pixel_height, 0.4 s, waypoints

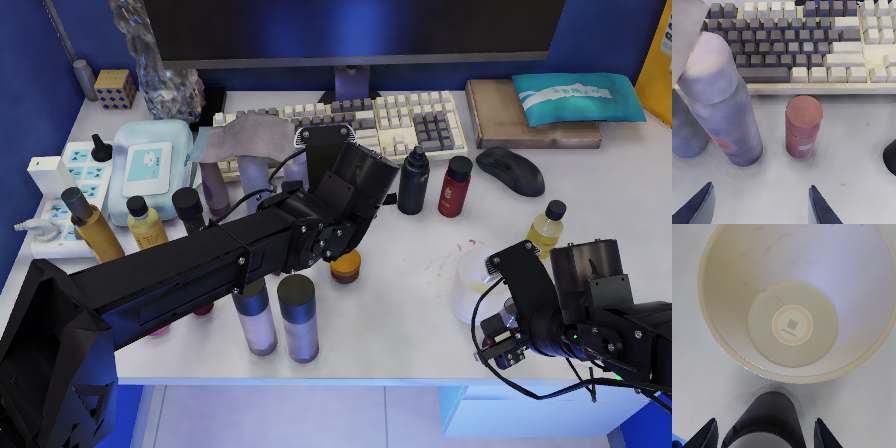R 213 642 322, -24 84 49, 90 0 44, 48. L -19 576 494, -9 57 82, 99 1 11, 48. Camera 710, -1 80 60, 100 1 0

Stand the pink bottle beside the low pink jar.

R529328111499500499501 L350189110501485502501
